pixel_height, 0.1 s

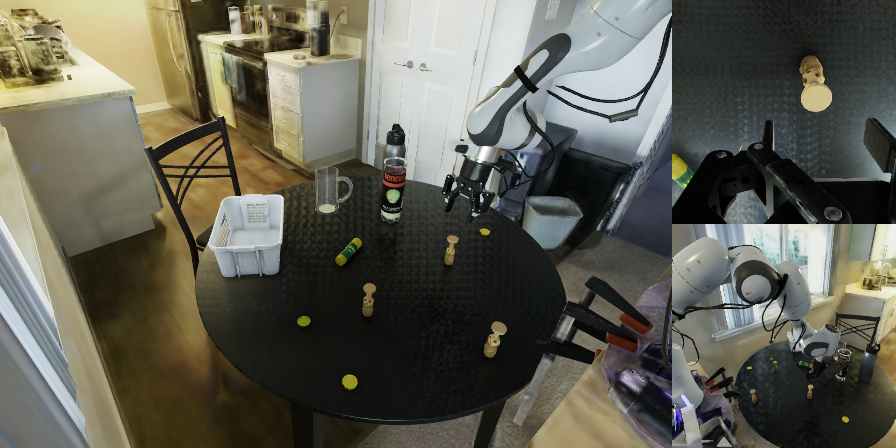R 346 568 907, -20 97 -13, 60 1 -80, 70. Camera 722, 0 55 84, 100 -1 0

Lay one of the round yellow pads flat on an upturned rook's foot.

R465214143506499490499
